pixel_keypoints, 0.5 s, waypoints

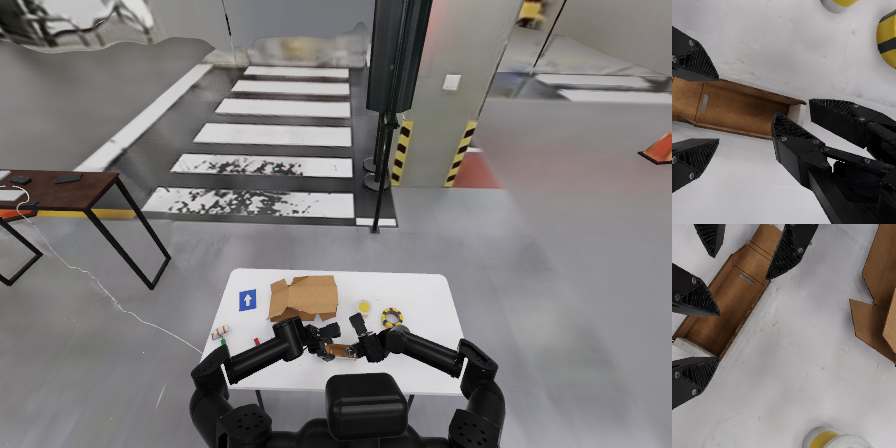R 72 534 1203, -25 41 87, 89 -26 38, 41. L -21 542 1208, 44 56 70, 14 73 -67, 55. Camera 1299, 2 -70 -71

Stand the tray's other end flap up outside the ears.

R527684511508696493519675513 L487685473499701492494683478
